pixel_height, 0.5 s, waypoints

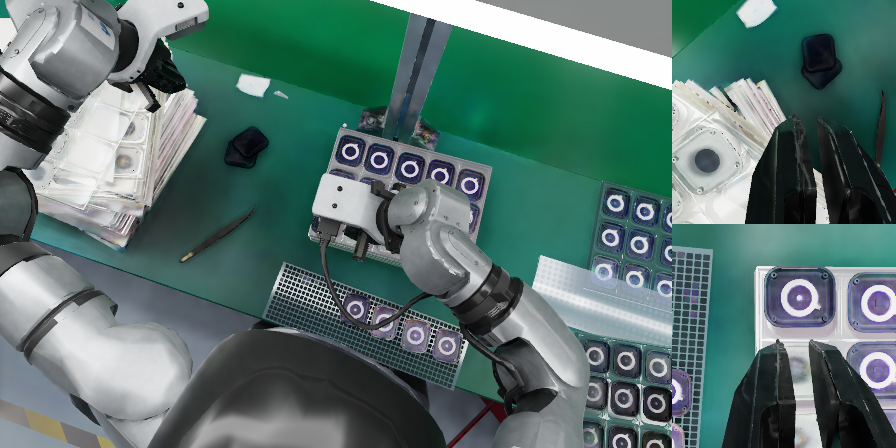R 19 644 143, -44 89 13, 27 -1 96, 11. L -181 530 284, 25 95 17, 57 0 -82, 8. Camera 720, 0 98 22, 100 0 0

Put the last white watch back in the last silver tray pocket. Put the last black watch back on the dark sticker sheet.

R345206081500501502499 L119056207503469498499
